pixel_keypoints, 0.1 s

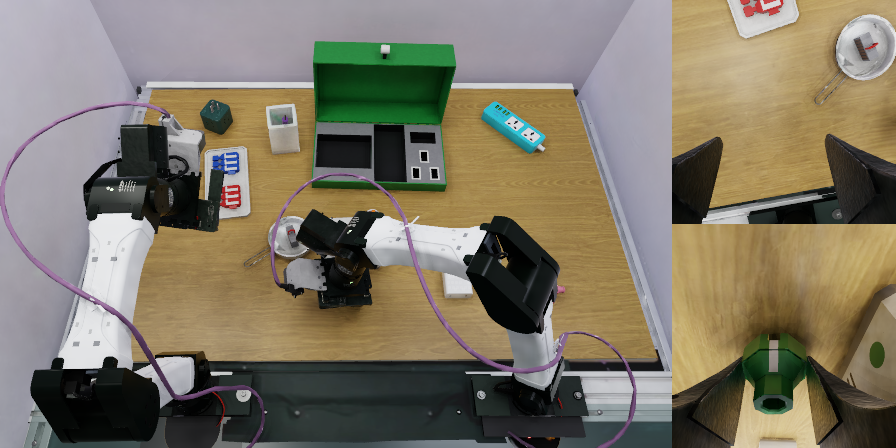R 35 140 986, -17 51 84, -14 -86 49, 47. L -252 -16 864, 9 -9 99, 99 14 -8, 82. Camera 947, 0 -49 -87

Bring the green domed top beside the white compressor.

R531567502519613513517598491 L328494500387492500329481500
